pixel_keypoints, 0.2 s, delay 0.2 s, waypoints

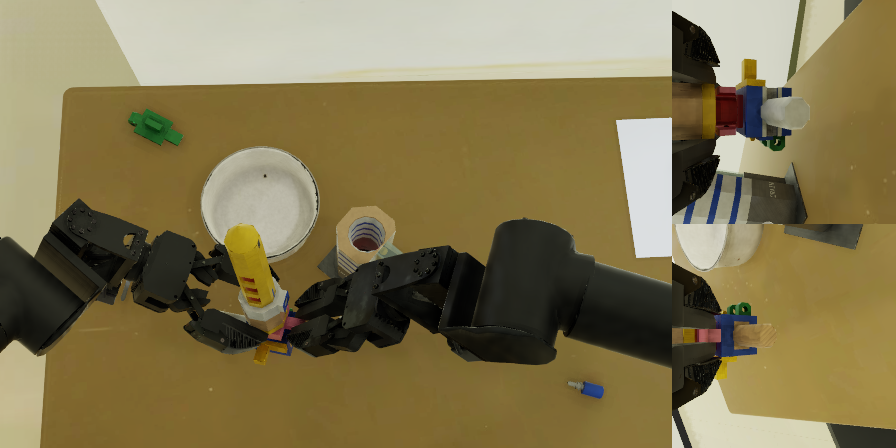R -41 121 1021, -65 24 72, -22 85 -49, 12. L -84 110 1021, 87 40 29, 23 -85 48, 48. Camera 1156, 0 -27 -96

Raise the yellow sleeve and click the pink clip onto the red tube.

R531624499469623503460671498 L342581498436622488431648509
